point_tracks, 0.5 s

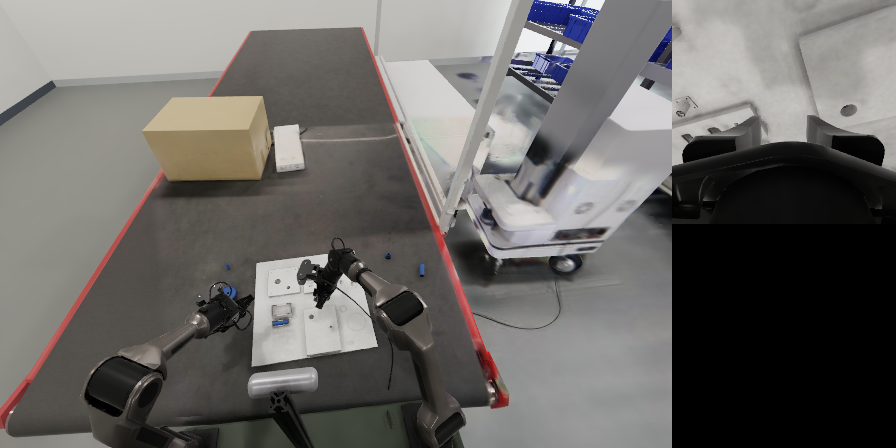R -56 232 982, -27 64 72, -18 70 -69, 39. L -324 291 909, -23 39 89, -72 55 -43, 32. Camera 925, -2 -69 -72
0: (328.3, 274.9, 0.896)
1: (321.0, 286.0, 1.002)
2: (317.2, 301.3, 0.961)
10: (227.3, 313.7, 0.802)
11: (223.6, 324.0, 0.898)
12: (238.2, 312.5, 0.920)

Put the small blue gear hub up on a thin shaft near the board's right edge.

0: (347.7, 263.9, 0.916)
1: (339.3, 273.4, 1.027)
2: (333.3, 287.3, 0.990)
10: (230.3, 303.7, 0.806)
11: (236.9, 314.9, 0.908)
12: (241.8, 309.8, 0.916)
